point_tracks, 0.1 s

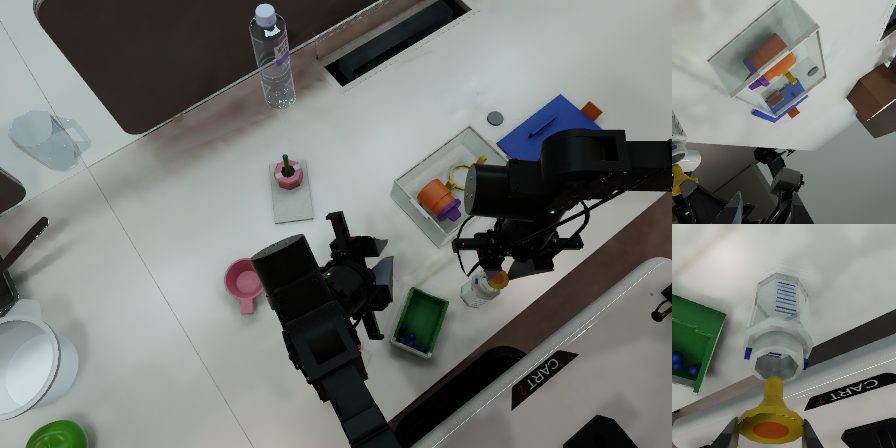R 241 74 656, 0 60 80, 100 -1 1, 31. L 66 38 606, 52 -37 77, -29 -92 -24, 24. Camera 772, 0 -37 -93
0: (528.9, 225.6, 0.560)
1: (482.9, 274.4, 0.656)
2: (517.6, 274.1, 0.657)
10: (338.8, 295.2, 0.514)
11: (380.3, 237.0, 0.601)
12: (388.9, 266.3, 0.612)

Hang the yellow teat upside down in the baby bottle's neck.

0: (526.1, 228.6, 0.568)
1: (486.5, 276.2, 0.665)
2: (511.1, 275.9, 0.665)
10: (338.8, 295.2, 0.514)
11: (380.2, 236.6, 0.601)
12: (389.0, 266.6, 0.612)
